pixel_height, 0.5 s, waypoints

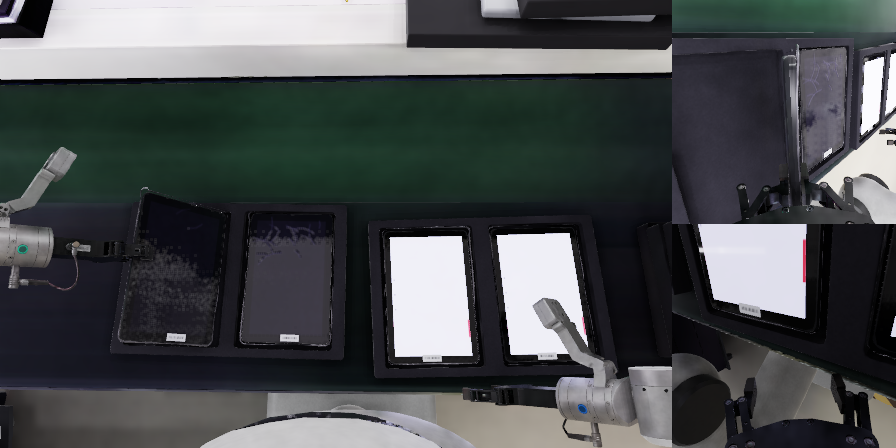R 223 806 -37, -62 79 2, 79 61 4, 71. L -338 707 178, 68 73 9, 74 -68 -5, 9. Camera 855, -3 95 31, 100 3 0

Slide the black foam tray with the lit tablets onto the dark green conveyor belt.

R483385040500500499499 L150256128500500500491
